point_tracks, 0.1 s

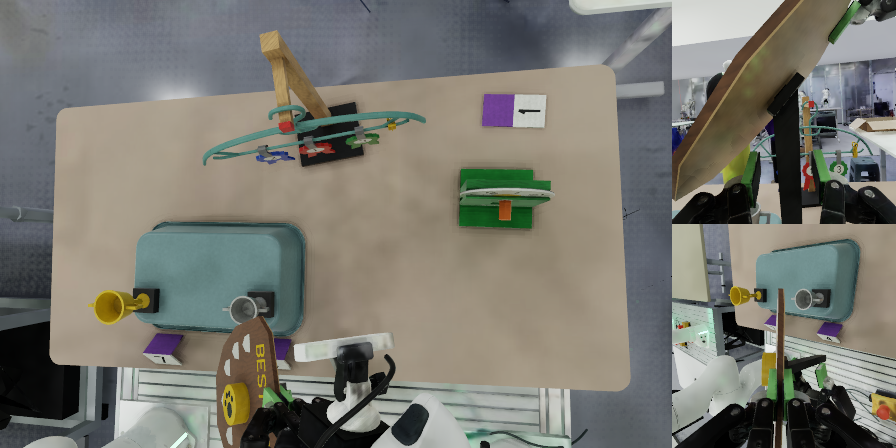R -64 188 456, -51 -11 85, 85 5 52, 7. L -93 241 589, -16 -96 -23, 98 -13 -15, 48. Camera 860, -19 -6 -98
0: (332.8, 468.6, 0.354)
1: (263.4, 403.3, 0.449)
2: (287.0, 399.2, 0.463)
10: (284.7, 473.1, 0.616)
11: (292.4, 398.9, 0.584)
12: (244.7, 402.2, 0.594)

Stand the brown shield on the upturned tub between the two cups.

0: (332.7, 469.1, 0.354)
1: (266.3, 403.2, 0.451)
2: (283.8, 400.1, 0.461)
10: (286.0, 476.5, 0.618)
11: (293.9, 402.7, 0.585)
12: (246.0, 406.0, 0.595)
